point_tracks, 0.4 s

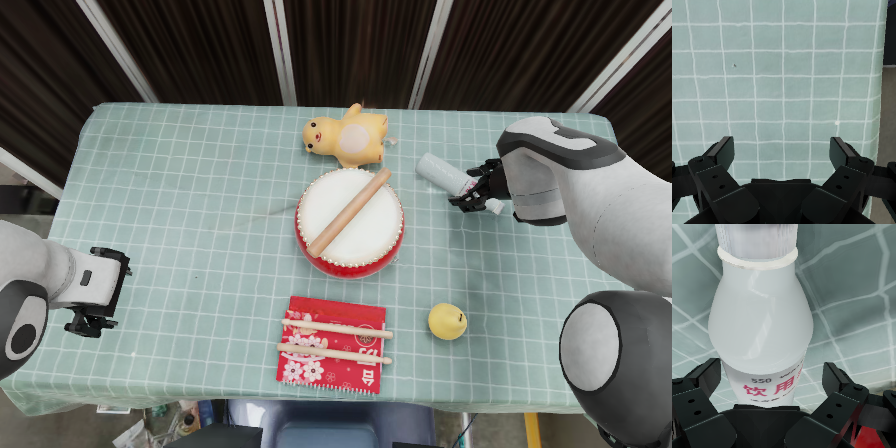R 301 -89 899, -48 -1 88, -58 76 -31, 85. L -399 135 687, 0 36 93, -9 93 -35, 84. Camera 844, 0 -36 -93
0: (505.2, 182.5, 0.793)
1: (471.6, 171.2, 0.915)
2: (450.9, 202.9, 0.883)
10: (76.2, 284.2, 0.575)
11: (110.2, 326.8, 0.669)
12: (126.9, 269.8, 0.706)

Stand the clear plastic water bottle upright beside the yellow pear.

0: (503.3, 180.7, 0.800)
1: (471.1, 169.6, 0.921)
2: (450.1, 201.0, 0.891)
10: (76.3, 284.2, 0.575)
11: (110.2, 326.9, 0.669)
12: (126.9, 269.7, 0.706)
